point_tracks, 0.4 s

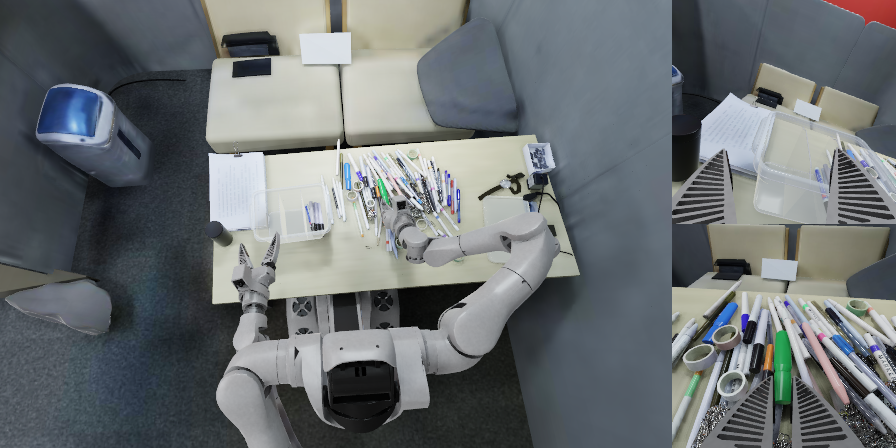R 200 -89 1339, -15 -47 87, 98 -19 6, 20. L -248 56 1108, -8 -76 65, 93 -30 -23, 119. Camera 1272, -1 -32 -95
0: (396.0, 215.2, 1.234)
1: (381.9, 202.4, 1.337)
2: (391.8, 200.5, 1.340)
10: (257.1, 272.4, 1.031)
11: (278.6, 234.9, 1.092)
12: (241.3, 247.1, 1.124)

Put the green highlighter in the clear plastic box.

0: (395.9, 213.3, 1.224)
1: (382.8, 201.9, 1.330)
2: (391.1, 200.3, 1.332)
